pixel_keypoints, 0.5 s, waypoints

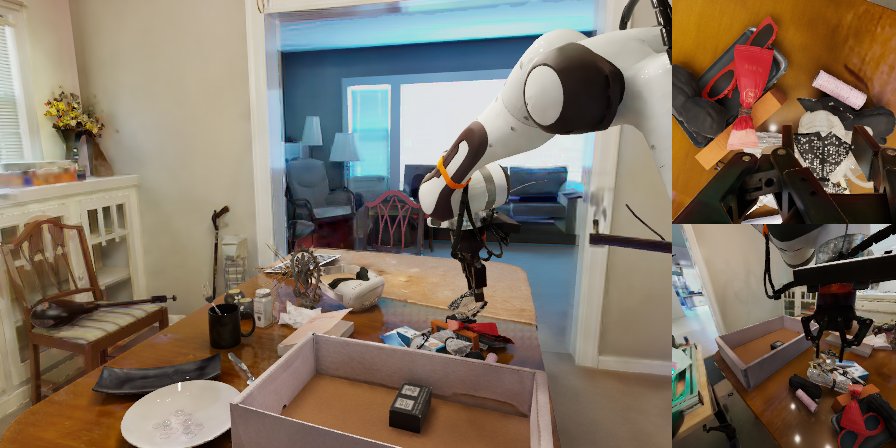R 332 164 1073, 21 95 23, -1 24 -97, 47. Camera 539, -1 -98 -19

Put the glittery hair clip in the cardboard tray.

R606527421606604401606610436
